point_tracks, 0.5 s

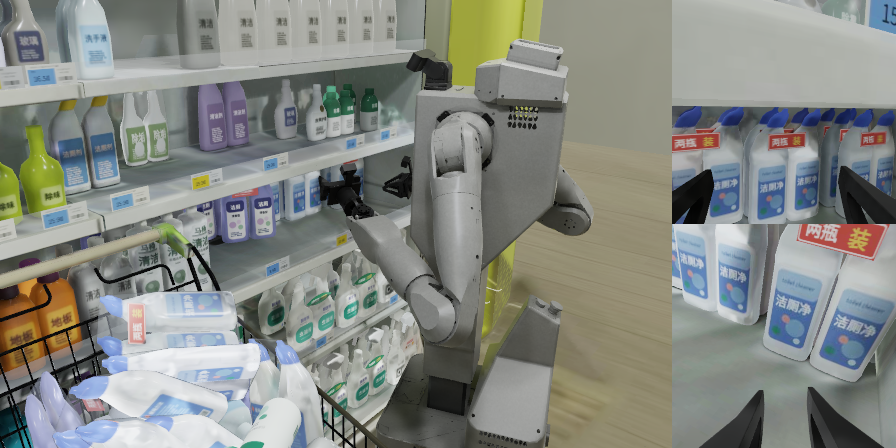R 183 -136 2133, -92 4 40, 33 -49 81, 27. L -11 -144 1825, -40 -62 67, 91 -17 38, 78. Camera 1031, 0 -94 -34
0: (419.1, 184.1, 2.086)
1: (385.1, 189.3, 2.115)
2: (388.4, 183.6, 2.152)
10: (348.7, 200.4, 1.744)
11: (346.9, 175.1, 1.844)
12: (317.9, 179.5, 1.806)

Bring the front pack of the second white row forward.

0: (419.1, 184.2, 2.086)
1: (385.1, 189.4, 2.114)
2: (388.4, 183.7, 2.152)
10: (349.6, 201.6, 1.769)
11: (349.9, 177.1, 1.870)
12: (320.4, 180.8, 1.835)
